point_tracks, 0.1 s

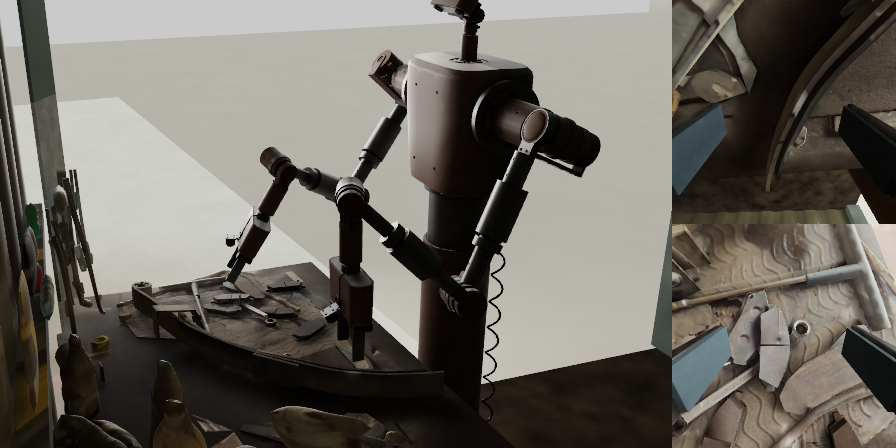R -261 117 1977, -49 83 26, -10 -35 93, 78. L 29 235 1539, 0 93 36, -32 -34 88, 78. Camera 880, 0 -94 -34
0: (254.6, 231.1, 1.946)
1: (232.0, 278.8, 1.931)
2: (232.8, 263.0, 2.022)
10: (350.7, 288.6, 1.497)
11: (342.3, 332.6, 1.583)
12: (359.4, 356.1, 1.496)

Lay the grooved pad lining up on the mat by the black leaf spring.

0: (255.1, 231.6, 1.945)
1: (232.4, 279.2, 1.928)
2: (232.9, 263.8, 2.020)
10: (350.8, 288.6, 1.496)
11: (342.3, 332.7, 1.582)
12: (359.4, 356.2, 1.496)
